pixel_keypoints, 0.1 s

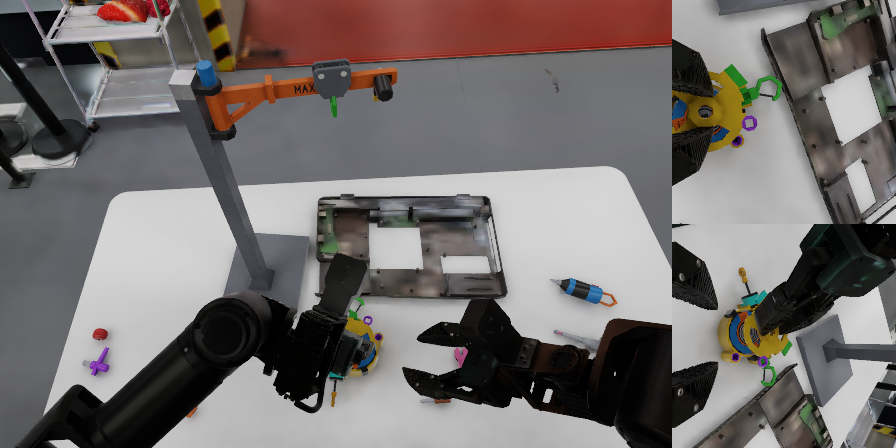R 122 204 726, -61 9 79, 51 -72 47, 51. L 24 193 787, 24 16 96, 90 33 -29, 28. Camera 845, -5 -56 -82

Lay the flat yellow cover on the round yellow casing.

R642712500569722502586669499 L499682507521676511511670501
